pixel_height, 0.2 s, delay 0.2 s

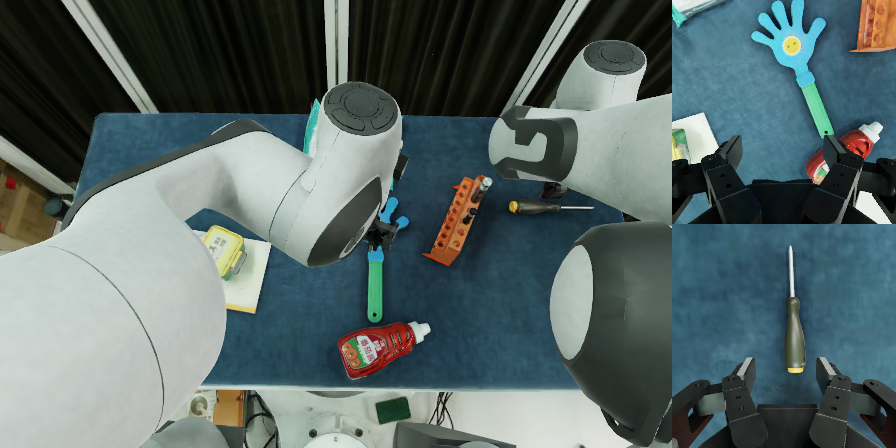R 403 745 395, 18 98 0, -1 0 -100, 55. L 24 658 247, 0 100 -1, 90 0 -44, 72. Camera 866, 0 93 37, 100 0 0

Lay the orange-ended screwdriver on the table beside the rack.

R548176144499499503501 L351232209501500500501
